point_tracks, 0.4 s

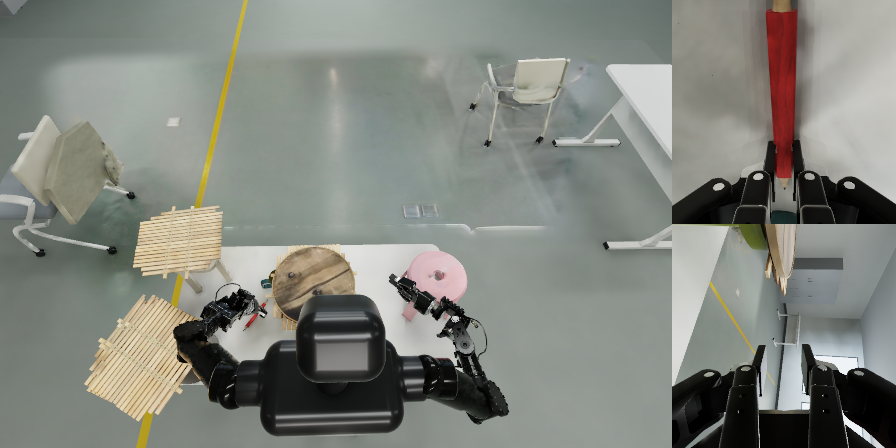R 208 202 1213, -72 -51 46, -9 -60 -80, 30. L -328 364 1432, 13 31 94, -83 -48 27, 13. Camera 1431, 2 -52 -85
0: (420.5, 299.6, 1.158)
1: (392.6, 282.4, 1.233)
2: (393.3, 276.1, 1.193)
10: (249.5, 306.3, 1.319)
11: (257.1, 306.3, 1.436)
12: (263.0, 310.6, 1.427)

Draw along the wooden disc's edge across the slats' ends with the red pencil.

0: (420.5, 299.6, 1.158)
1: (392.6, 282.5, 1.234)
2: (393.3, 276.0, 1.193)
10: (247.8, 303.8, 1.291)
11: (256.8, 304.8, 1.407)
12: (260.5, 307.4, 1.401)
